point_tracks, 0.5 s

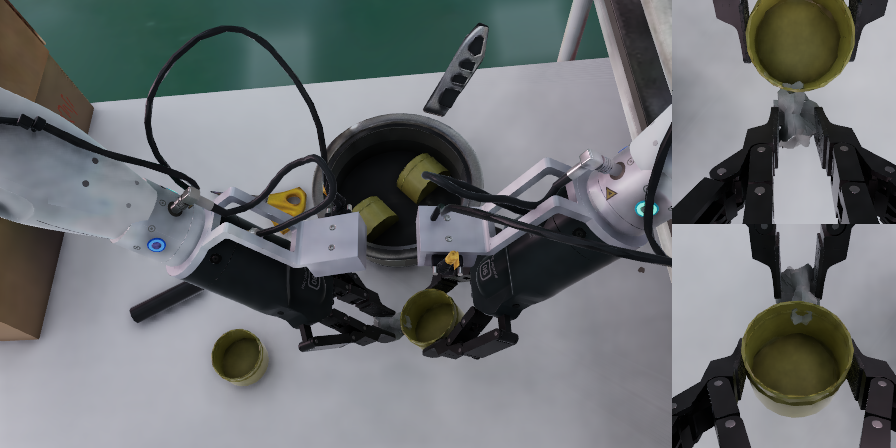R 103 108 618, -44 49 75, 4 -82 57, 61. L 52 111 631, 73 41 54, -4 82 -56, 22. Camera 701, -15 -45 -88
0: (504.0, 276.4, 0.528)
1: (432.9, 359.5, 0.595)
2: (429.0, 290.2, 0.641)
10: (299.7, 287.4, 0.565)
11: (383.4, 343.1, 0.619)
12: (383.1, 307.7, 0.643)

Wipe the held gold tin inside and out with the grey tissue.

0: (504.2, 276.4, 0.528)
1: (432.6, 354.5, 0.598)
2: (429.3, 294.6, 0.638)
10: (315.1, 298.4, 0.580)
11: (396.0, 347.2, 0.636)
12: (395.4, 321.1, 0.653)
